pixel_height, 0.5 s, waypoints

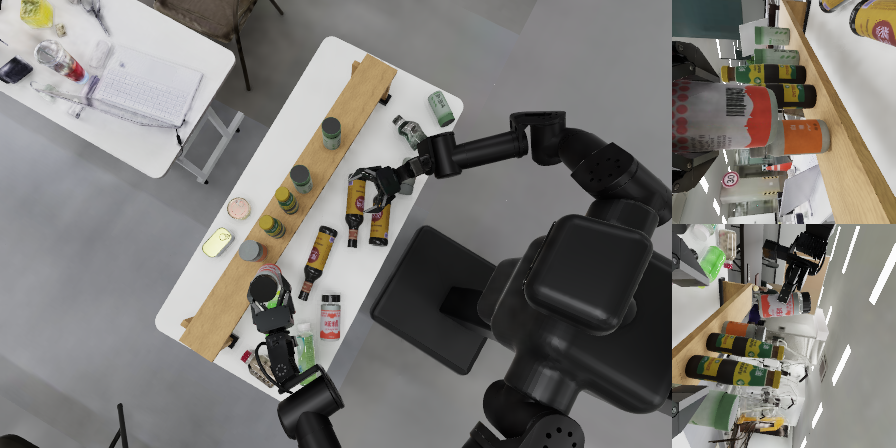R 57 901 205, -88 -10 -46, -44 -16 88, 90. L -168 836 -22, -27 27 92, -96 -2 -27, 62. Camera 1124, 0 99 14, 100 0 0

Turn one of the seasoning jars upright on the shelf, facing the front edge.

R343187223534444486501 L322227260531544515479
